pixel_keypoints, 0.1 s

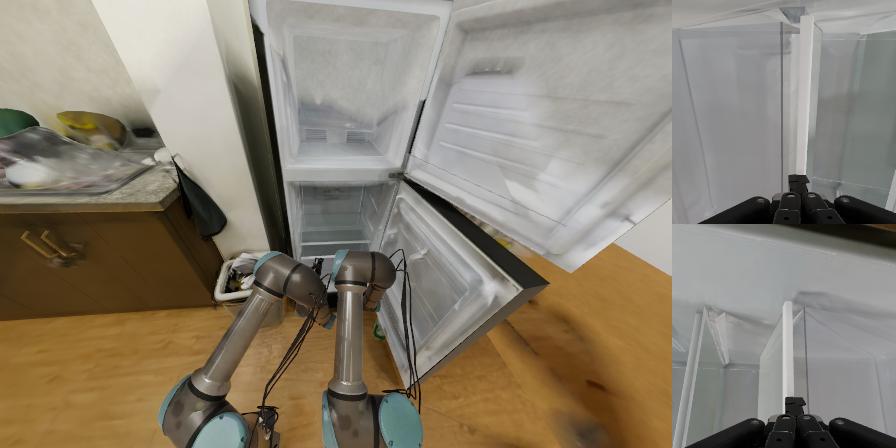R 118 214 1181, 24 -40 88, -2 91 42, 0. L -88 222 1158, 24 -40 88, 2 -91 -42, 0. Camera 1305, 5 -77 -64

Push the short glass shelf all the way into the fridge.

R515568501519550503519552499 L479571501486553502486554499
